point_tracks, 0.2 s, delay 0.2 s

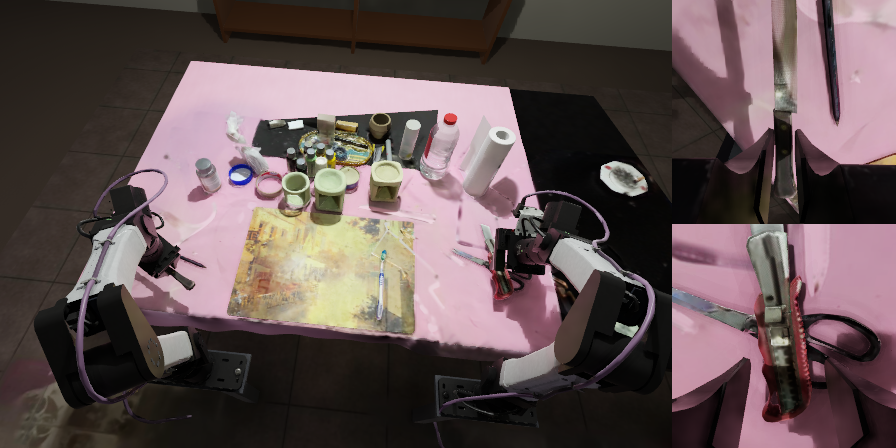R 426 105 885, -1 8 100, 100 10 1, 61. L -396 103 826, -31 30 91, 57 -70 42, 17. Camera 845, 2 -52 -85
0: (532.7, 267.7, 0.765)
1: (489.6, 264.2, 0.884)
2: (521.4, 267.3, 0.885)
10: (159.7, 257.4, 0.717)
11: (173.2, 262.2, 0.833)
12: (161.1, 274.0, 0.818)

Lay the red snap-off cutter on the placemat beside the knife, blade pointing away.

0: (529.2, 269.6, 0.781)
1: (485.9, 266.4, 0.899)
2: (516.9, 268.2, 0.902)
10: (191.8, 263.3, 0.715)
11: (201.7, 269.6, 0.829)
12: (194.3, 275.0, 0.822)
